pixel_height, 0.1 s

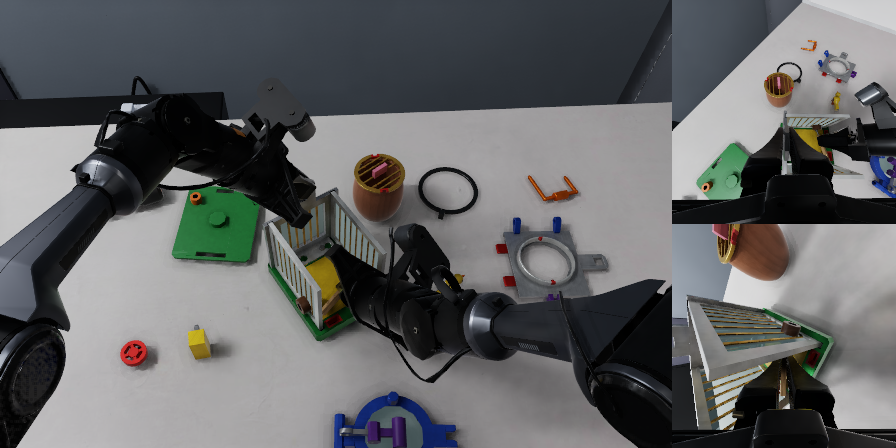R 18 677 386, -39 69 61, 59 70 -41, 7. L -43 560 465, 55 76 36, 55 0 -84, 6. Camera 719, 0 81 59, 100 0 0

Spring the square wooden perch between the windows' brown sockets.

R354283042499505501493 L301190152498500502494
